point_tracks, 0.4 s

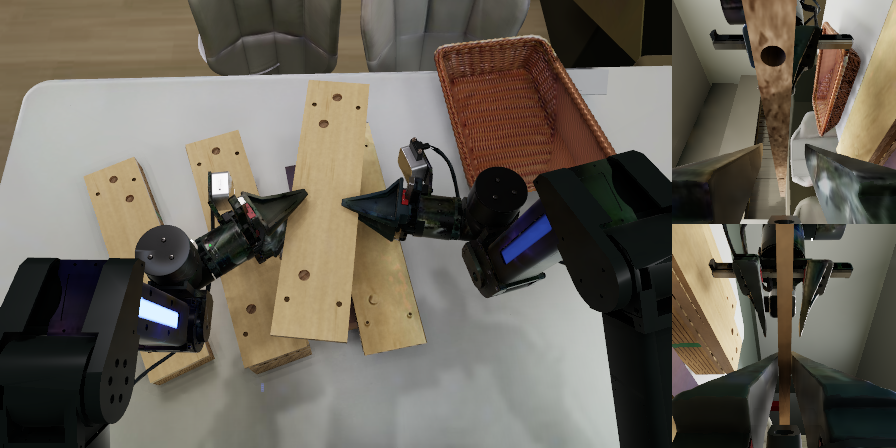R 18 -23 659, -99 -13 7, -1 -41 -91, 8. L -48 -28 664, 82 -52 23, 0 41 91, 35. Camera 800, 0 -39 -92
0: (440.3, 218.5, 0.651)
1: (349.7, 211.6, 0.672)
2: (350.1, 202.2, 0.646)
10: (221.8, 250.7, 0.636)
11: (301.5, 211.9, 0.689)
12: (298.6, 193.5, 0.639)

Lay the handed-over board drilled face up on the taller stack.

0: (440.3, 218.7, 0.651)
1: (349.9, 210.3, 0.668)
2: (350.1, 203.7, 0.650)
10: (221.8, 250.2, 0.636)
11: (300.7, 205.7, 0.672)
12: (299.6, 199.0, 0.654)
